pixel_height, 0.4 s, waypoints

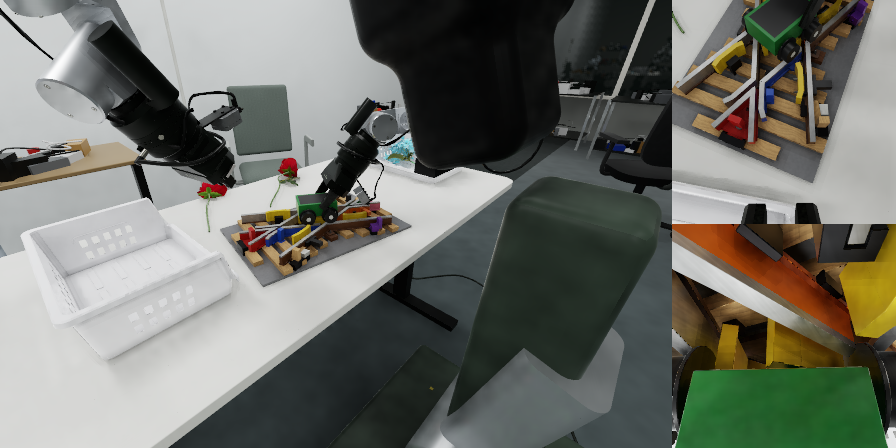R -43 352 792, -60 79 -12, 22 1 -98, 72. L -211 205 548, 33 79 52, 85 0 -53, 16. Camera 447, 0 48 88, 100 0 0

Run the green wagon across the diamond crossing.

R313200093500500499496 L223180242500500500499
